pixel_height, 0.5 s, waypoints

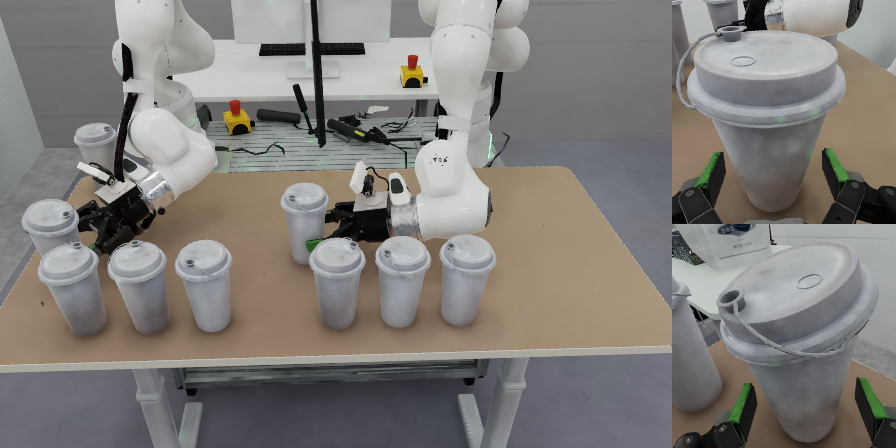R -504 669 844, -67 25 -70, -72 0 69, 81. L -53 672 904, -96 26 13, 14 0 99, 81. Camera 729, 0 58 81, 100 0 0

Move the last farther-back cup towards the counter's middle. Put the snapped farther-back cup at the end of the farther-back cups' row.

R056258059501500500460 L297233056501499500460
